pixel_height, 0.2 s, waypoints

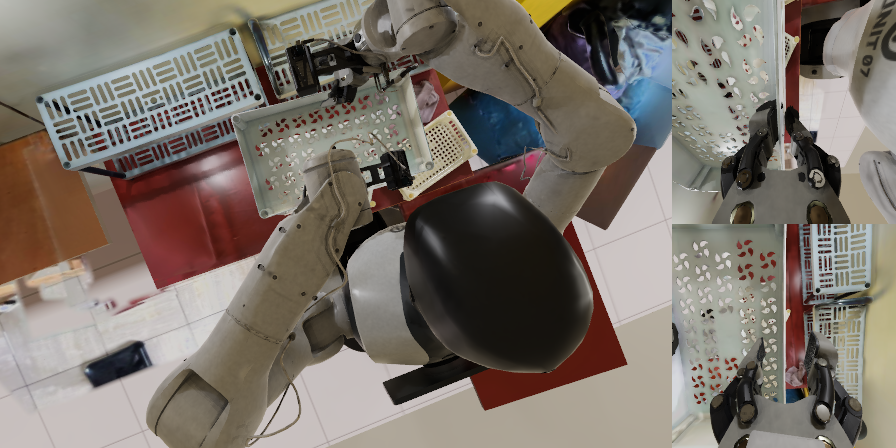R 1 621 241, -53 83 -15, -27 -1 96, 56. L 58 662 43, 16 99 6, 28 2 -96, 3. Camera 1180, 5 100 -3, 100 -5 0

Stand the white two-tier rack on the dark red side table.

R322095535499500499489 L348193519500500500497
